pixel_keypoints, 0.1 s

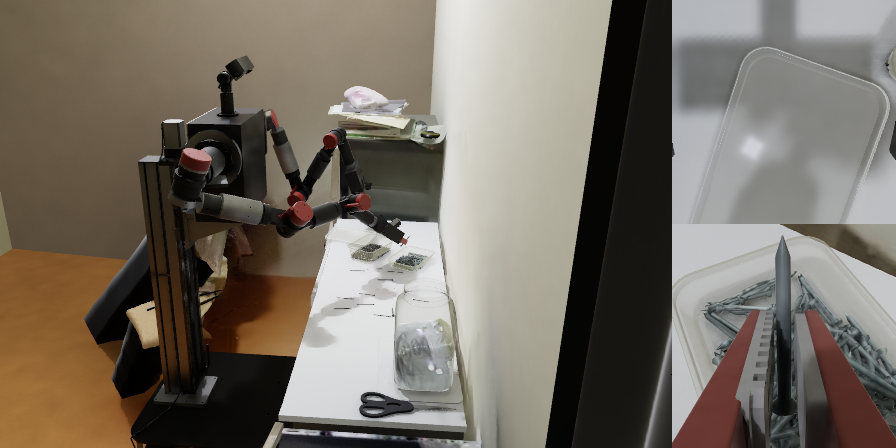R 236 59 2083, 69 42 59, 50 31 -81, 6. L 111 -74 2302, 33 89 30, -9 35 -93, 70. Camera 859, 0 -94 -34

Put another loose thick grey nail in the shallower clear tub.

R544515505565534503568537507 L518429500
